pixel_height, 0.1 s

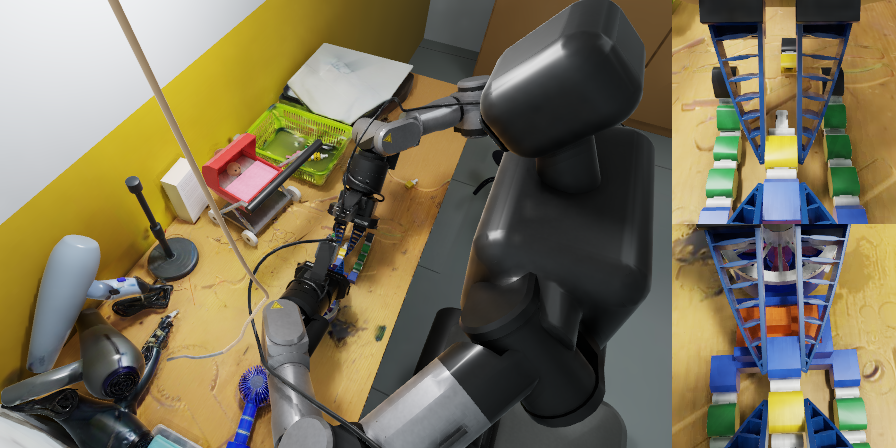R 18 813 522, -27 76 -60, -91 0 41, 18. L 1 815 485, 36 44 82, 92 0 -40, 18. Camera 866, 0 81 59, 100 0 0

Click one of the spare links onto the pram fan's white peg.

R343250053500500500518 L338263052500501499482
